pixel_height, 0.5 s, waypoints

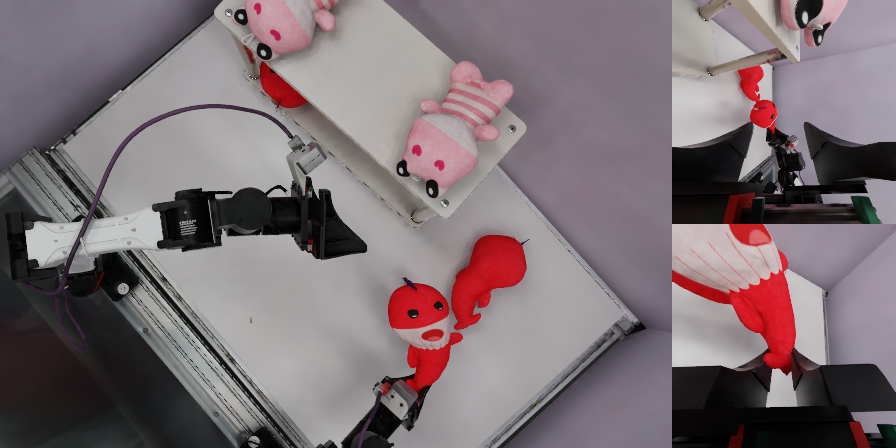R 163 1057 -239, 69 28 66, 71 -42 -57, 25. L 19 850 35, 96 29 5, 29 -91 -30, 83. Camera 1191, 0 100 6, 100 0 0

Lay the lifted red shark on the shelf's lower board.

R390352148499444480475 L311240310508554518501
